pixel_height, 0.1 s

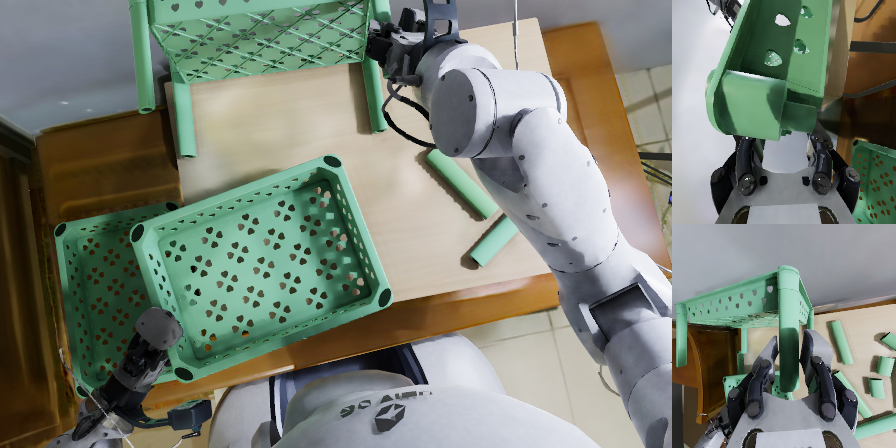R 58 693 340, -34 67 66, 93 34 13, 30. L -219 876 8, 58 -17 79, 19 98 8, 54. Camera 1153, 0 99 15, 100 0 0

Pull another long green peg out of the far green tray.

R385030460500500500470 L177314266500498500459
